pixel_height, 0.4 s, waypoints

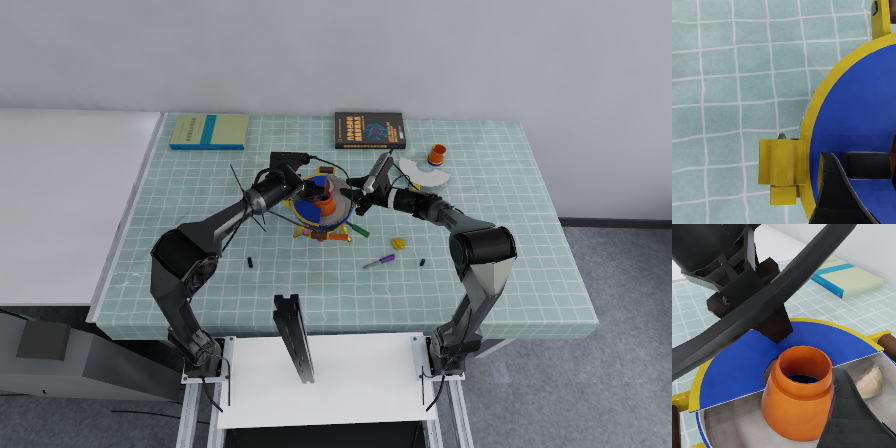R 45 765 585, -84 28 46, 47 -2 88, 29. L -82 790 584, 7 87 49, 100 -3 -9, 34. Camera 968, 1 85 52, 100 -2 0

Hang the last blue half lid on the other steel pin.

R348187203500500500499 L300191201500501500501
